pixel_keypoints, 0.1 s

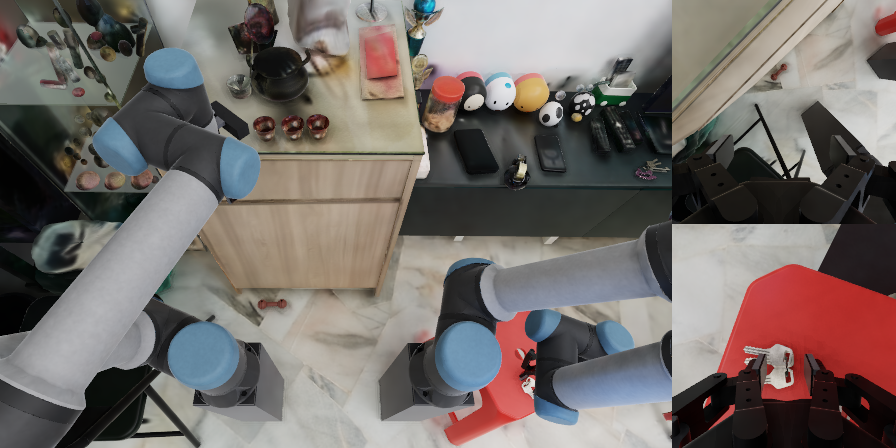R 519 419 1009, -22 63 75, -65 -67 37, 35. L -250 -78 808, -3 53 85, 74 58 -34, 85. Camera 1104, 2 -51 -86

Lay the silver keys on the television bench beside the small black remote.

R723712502701747503687724500 L368386500
